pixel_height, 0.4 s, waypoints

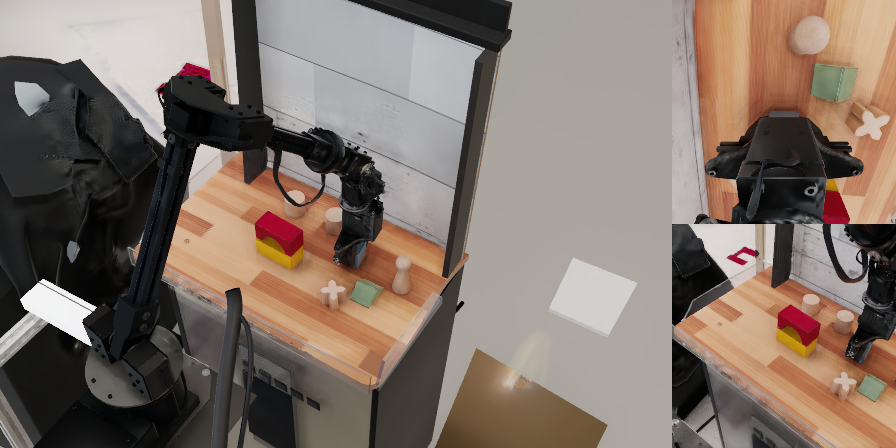R 22 826 710, 0 100 0, -45 0 -89, 28. Camera 843, 0 74 68, 100 0 0

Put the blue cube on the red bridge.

R353234047500502501489
